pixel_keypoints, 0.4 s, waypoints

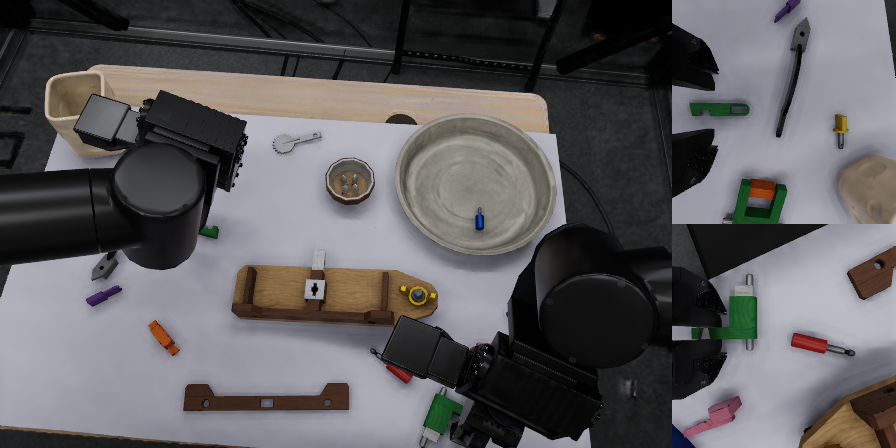R 166 237 680, -1 41 91, 44 -82 37, 12. L -200 -11 759, -25 33 91, 27 -88 39, 40. Camera 759, 0 -41 -91

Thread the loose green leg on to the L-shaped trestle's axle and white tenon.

R657765500627793503633770497 L358443517365469513351517517
